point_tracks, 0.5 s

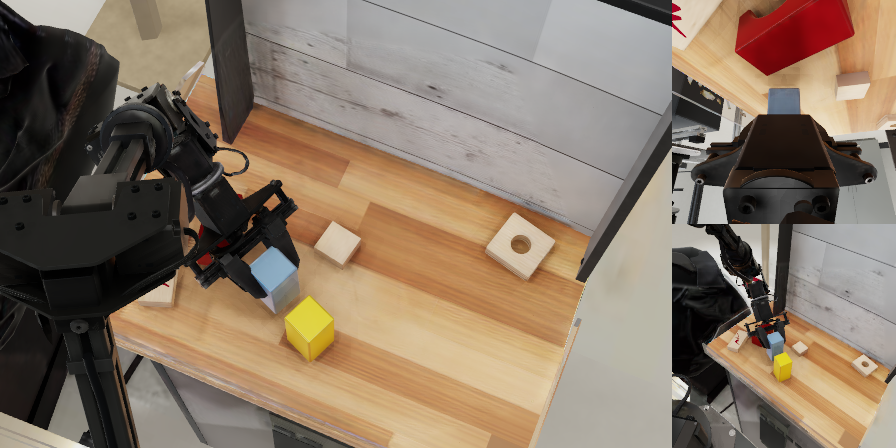R -55 37 900, 50 74 46, 72 -64 25, 29. Camera 908, 0 -37 -93
0: (184.5, 156.4, 0.845)
1: (245.3, 290.1, 0.894)
2: (289.8, 250.7, 0.906)

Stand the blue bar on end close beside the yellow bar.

0: (185.2, 159.1, 0.849)
1: (258.8, 280.7, 0.901)
2: (277.1, 264.6, 0.906)
